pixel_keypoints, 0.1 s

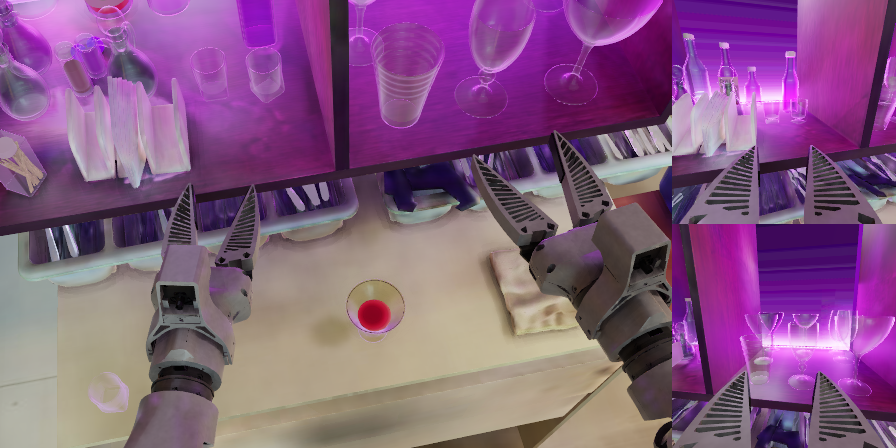R 200 -74 751, -33 -76 56, 94 -29 17, 86. L -136 -31 808, 3 -75 66, 100 2 -2, 63. Camera 985, 0 -51 -86

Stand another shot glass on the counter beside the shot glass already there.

R738526500636421500725380501 L392496511445386507372379508
